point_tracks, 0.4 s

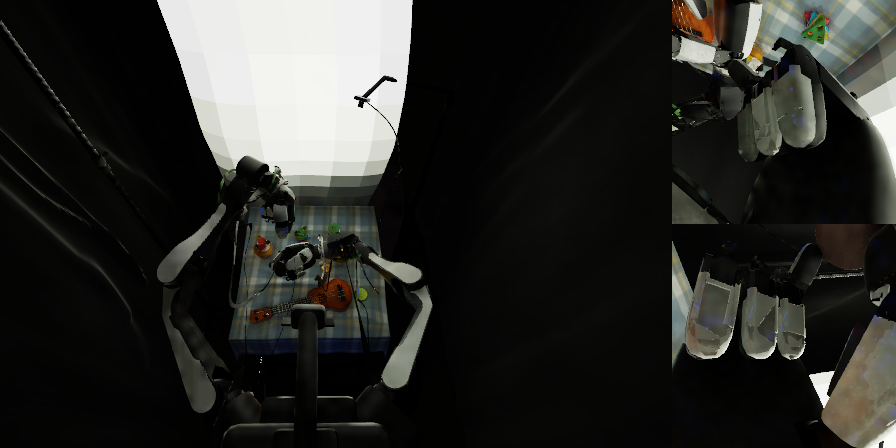R -160 128 1045, -55 -11 -83, 83 -23 -51, 37, tips 41 105 71, 45 47 83, 26 79 3, 39 82 -12, 57 74 -22. L -150 23 1024, 39 91 13, 6 -17 98, 54, tips 21 -112 82, 23 -37 89, 19 -76 14, 35 -76 4, 52 -75 -7. Camera 1122, 2 -55 -83
0: (307.2, 267.4, 1.144)
1: (275.3, 268.5, 1.059)
2: (289.5, 265.3, 1.030)
3: (0.041, 0.105, 0.071)
4: (0.045, 0.047, 0.083)
5: (0.026, 0.079, 0.003)
6: (0.039, 0.082, -0.012)
7: (0.057, 0.074, -0.022)
10: (267.4, 194.0, 1.009)
11: (287.2, 229.5, 1.061)
12: (281.9, 234.4, 0.988)
13: (0.021, -0.112, 0.082)
14: (0.023, -0.037, 0.089)
15: (0.019, -0.076, 0.014)
16: (0.035, -0.076, 0.004)
17: (0.052, -0.075, -0.007)

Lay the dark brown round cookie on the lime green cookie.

0: (308.2, 272.6, 1.125)
1: (278.3, 262.7, 1.045)
2: (289.2, 259.0, 1.026)
3: (0.041, 0.106, 0.071)
10: (267.6, 194.0, 1.009)
11: (287.5, 229.3, 1.065)
12: (281.9, 234.6, 0.986)
